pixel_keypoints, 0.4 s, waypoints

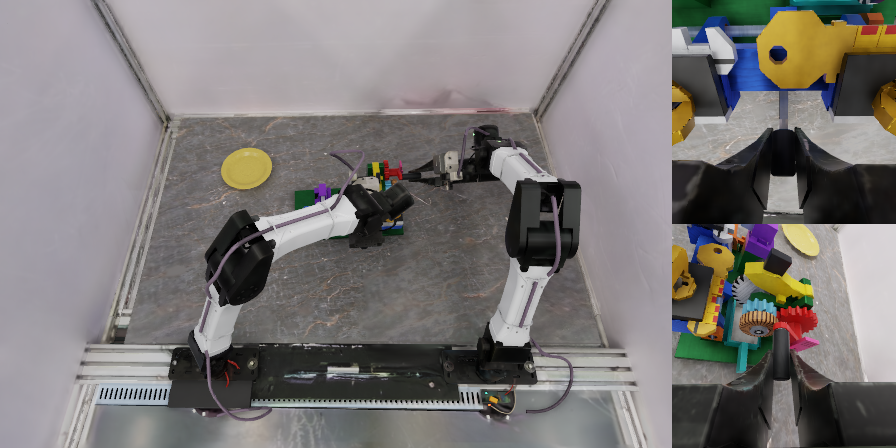R 191 -117 1000, -96 5 26, -6 -100 -2, 16. L 66 40 985, 1 5 100, 100 -5 0, 20. Camera 962, -3 -48 -88

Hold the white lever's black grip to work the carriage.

R628423500578435500577423500 L531522498532521499524521499
